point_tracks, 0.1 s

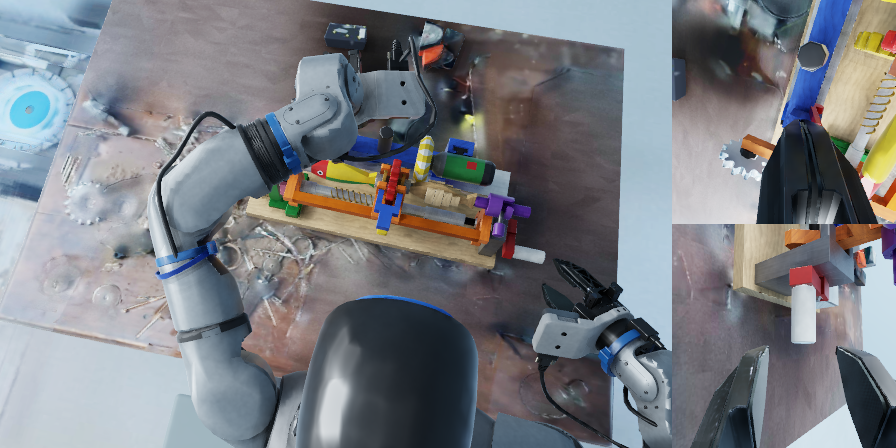R 274 68 785, -39 -56 73, 13 -82 -56, 38. L 28 -127 765, 23 5 97, 6 100 -6, 0. Camera 859, 0 -31 -95
0: (624.0, 344.8, 0.698)
1: (547.0, 295.2, 0.801)
2: (562.0, 259.6, 0.769)
10: (336.3, 96.5, 0.648)
11: (359.4, 128.5, 0.764)
12: (358.4, 112.4, 0.765)

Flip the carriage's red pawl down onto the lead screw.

0: (623.9, 344.7, 0.698)
1: (546.9, 295.4, 0.802)
2: (562.0, 259.5, 0.769)
10: (346.1, 90.0, 0.651)
11: (355.6, 125.9, 0.769)
12: (356.4, 110.0, 0.771)
